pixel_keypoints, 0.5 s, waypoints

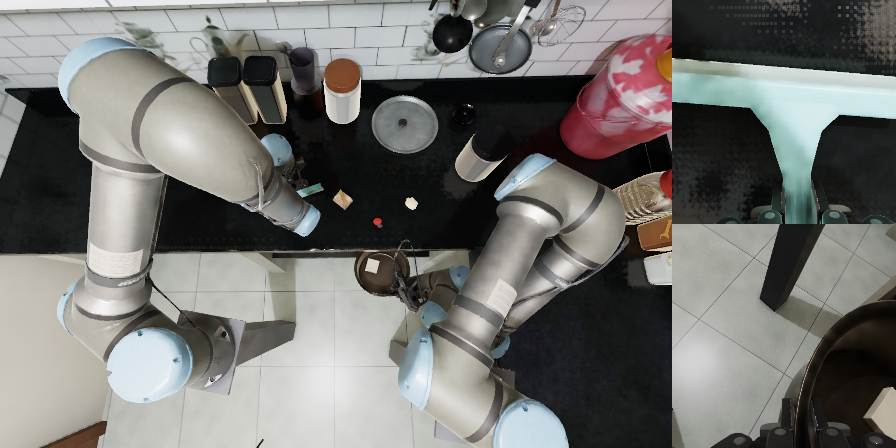R 199 243 1126, -52 29 80, -50 -87 -1, 12. L -163 -164 1058, -6 7 100, -90 42 -8, 20. Camera 1021, -3 -27 -96

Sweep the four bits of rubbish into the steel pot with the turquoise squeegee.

R579594500556605500554597500 L458405508457421508463417506
